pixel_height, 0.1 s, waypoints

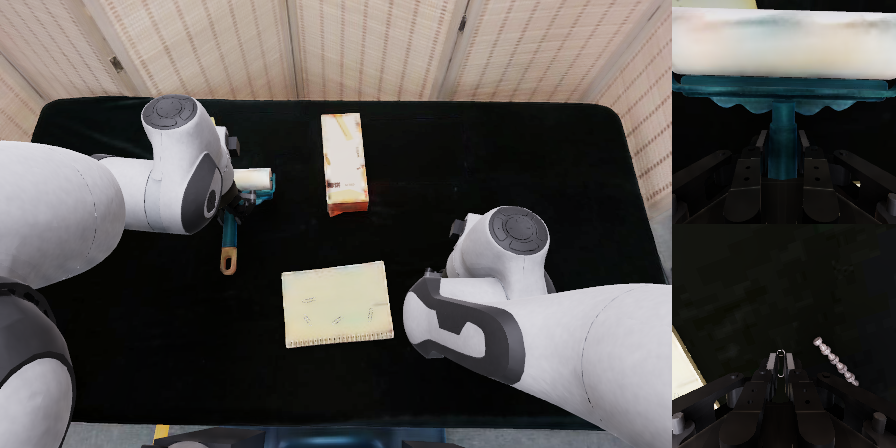R 210 804 188, -1 100 0, 95 1 -30, 7. L -214 782 339, 0 100 -2, 100 0 6, 24. Camera 867, -1 92 38, 100 1 0

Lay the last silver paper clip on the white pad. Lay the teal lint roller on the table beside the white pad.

R424293071501500499493 L223248084501500500476
